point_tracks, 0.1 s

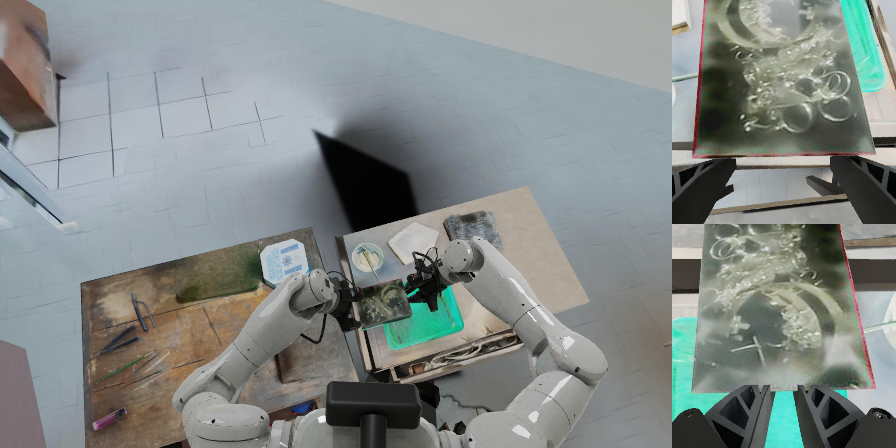R 208 206 1218, -48 51 71, -20 -86 47, 12. L 53 243 1201, 46 34 82, 21 85 -48, 79. Camera 1241, 2 -48 -88
0: (436.4, 278.8, 1.132)
1: (410.7, 301.7, 1.210)
2: (407.5, 291.1, 1.225)
10: (334.8, 302.4, 1.103)
11: (358.9, 327.6, 1.177)
12: (350.7, 294.1, 1.224)

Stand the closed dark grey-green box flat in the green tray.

0: (440.5, 279.3, 1.131)
1: (414.1, 302.2, 1.208)
2: (410.9, 291.8, 1.223)
10: (342.8, 302.4, 1.099)
11: (367.2, 327.5, 1.172)
12: (359.0, 294.2, 1.219)
